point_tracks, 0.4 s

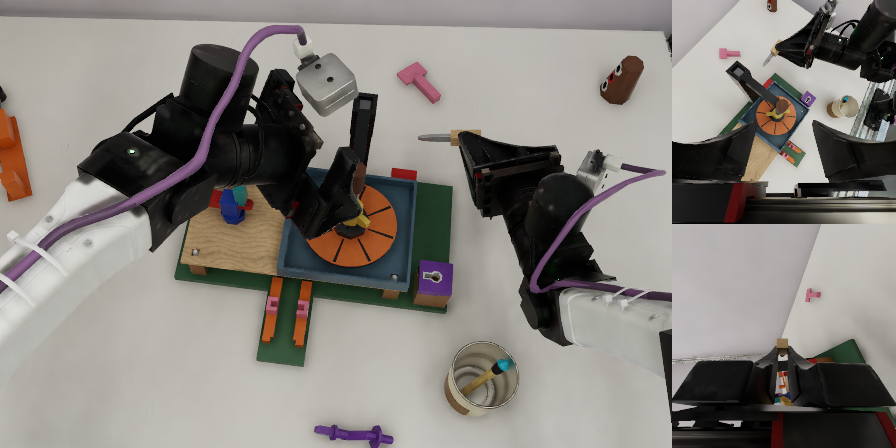R 170 -100 863, -13 -79 60, 15 59 80, 15. L -7 -50 741, 75 -10 65, 53 69 -50, 91. Camera 863, 4 -44 -90
0: (497.9, 218.8, 0.791)
1: (472.2, 133.8, 0.849)
2: (472.0, 153.0, 0.877)
10: (235.0, 183.6, 0.663)
11: (357.8, 212.0, 0.713)
12: (303.9, 144.3, 0.769)

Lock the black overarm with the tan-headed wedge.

0: (476.3, 221.4, 0.778)
1: (454.9, 128.4, 0.822)
2: (451.9, 137.8, 0.840)
10: (234.9, 183.7, 0.663)
11: (357.7, 212.2, 0.713)
12: (303.6, 144.5, 0.769)
